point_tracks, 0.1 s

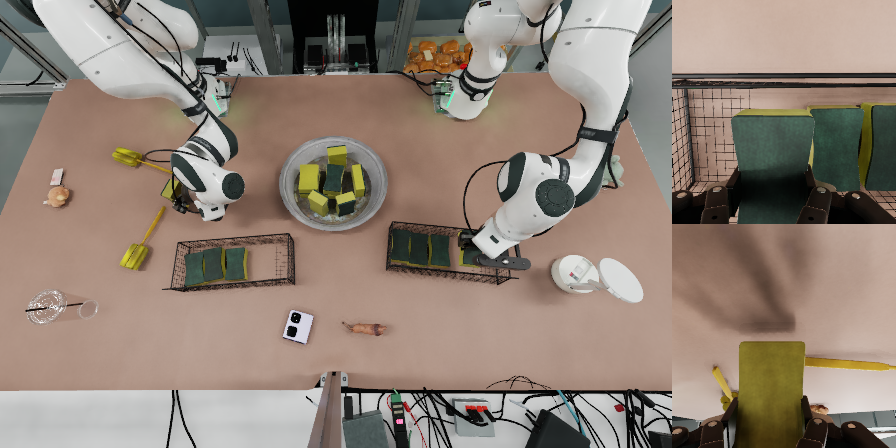R -526 -99 940, -75 0 66, -28 91 -32, 52. L 408 70 840, 2 33 94, -99 -11 5, 50. Camera 931, -1 -34 -94
0: (194.2, 191.7, 0.861)
1: (184.1, 185.2, 0.951)
2: (174.4, 203.9, 0.928)
10: (492.6, 235.6, 0.727)
11: (460.2, 246.1, 0.842)
12: (484.1, 248.7, 0.838)

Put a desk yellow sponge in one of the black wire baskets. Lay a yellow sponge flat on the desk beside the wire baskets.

0: (198.5, 196.6, 0.884)
1: (186.1, 194.7, 0.969)
2: (181.9, 202.9, 0.959)
10: (481.5, 244.3, 0.778)
11: (458.9, 253.3, 0.893)
12: (468.2, 254.3, 0.891)
